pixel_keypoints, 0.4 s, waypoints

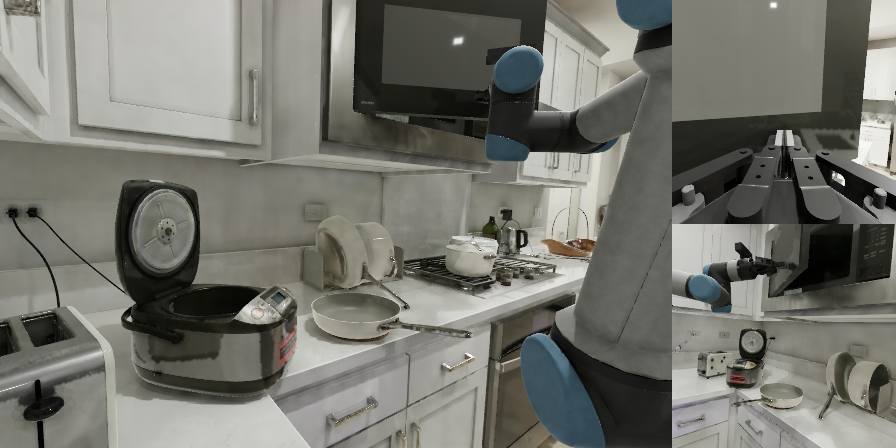R 418 -316 829, 35 -16 92, 94 6 -35, 1. Camera 393, 3 -100 -9

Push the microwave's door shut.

R645320640632331625637331631
